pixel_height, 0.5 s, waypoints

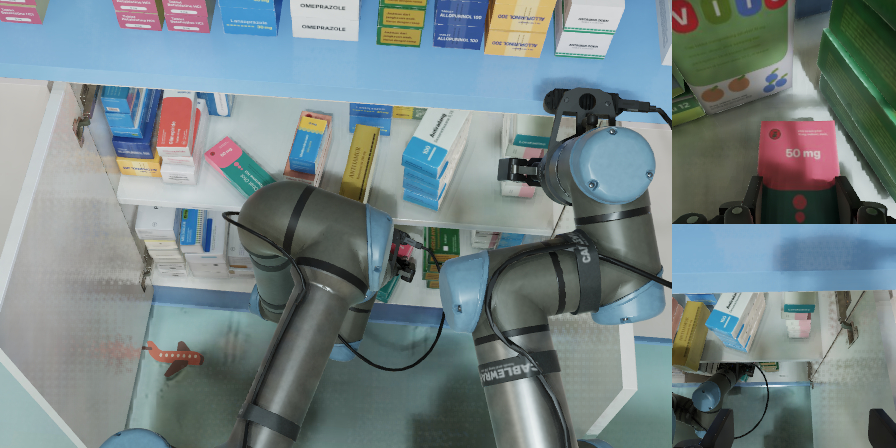R 278 1048 631, 4 87 50, 100 0 -10, 87. L 117 1791 882, 28 78 56, 89 0 -45, 50. Camera 1839, 0 88 47, 100 0 0

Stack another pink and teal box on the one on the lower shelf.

L392257044500500500518
